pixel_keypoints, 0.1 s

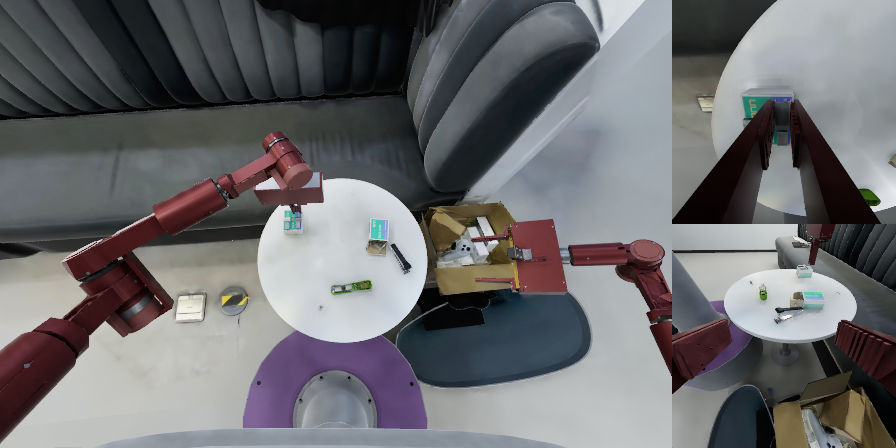R 352 87 715, -88 10 47, 8 -93 36, 92. L -112 -44 831, 1 36 93, 100 -4 1, 11. Base. Head 0 69. Camera 824, 0 -36 -93

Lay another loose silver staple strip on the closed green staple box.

R700549500644587500640521500 L455450509466480508458479508 B500500500
